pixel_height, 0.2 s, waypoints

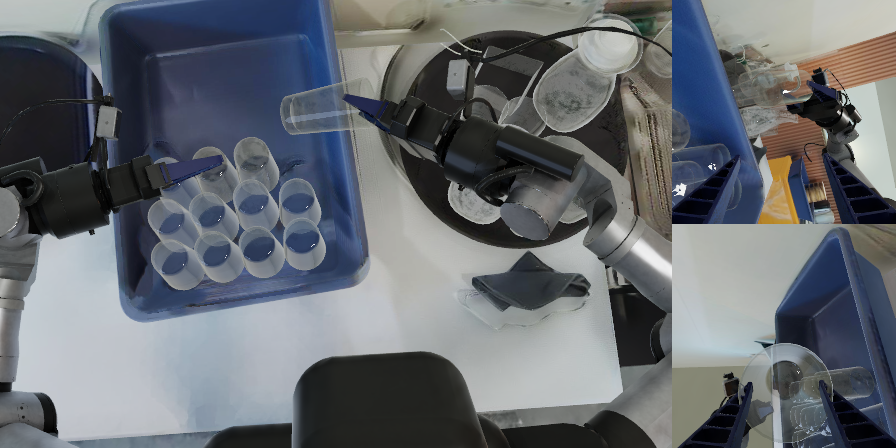R 30 1000 384, -77 32 55, 38 92 0, 60. L -165 1011 309, 93 8 36, 17 -96 -23, 76. Camera 1269, 0 98 21, 100 0 0

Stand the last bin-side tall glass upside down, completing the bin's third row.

R318142271497502542459 L208161270495494479501
